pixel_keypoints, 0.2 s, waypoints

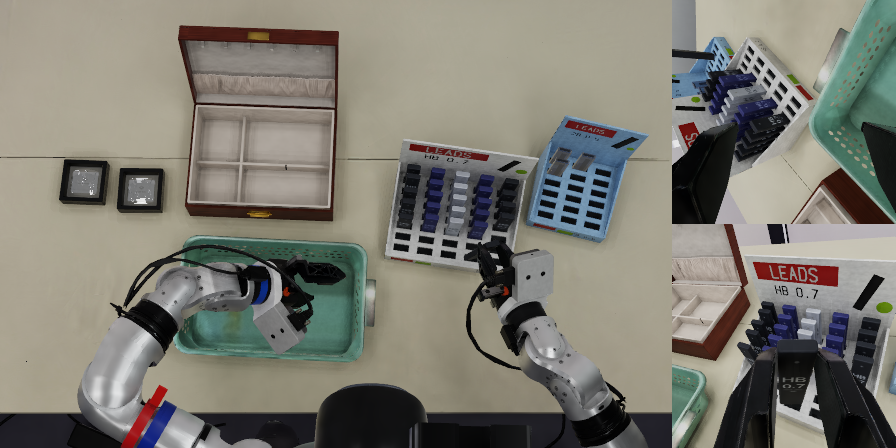R 205 32 1211, -31 -77 55, 95 -20 25, 19. L -18 85 1229, 76 7 65, -60 45 66, 69. Camera 1367, 0 -28 -96

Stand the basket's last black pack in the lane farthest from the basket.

R686634506655521513673520507 L410592499455633500493562517
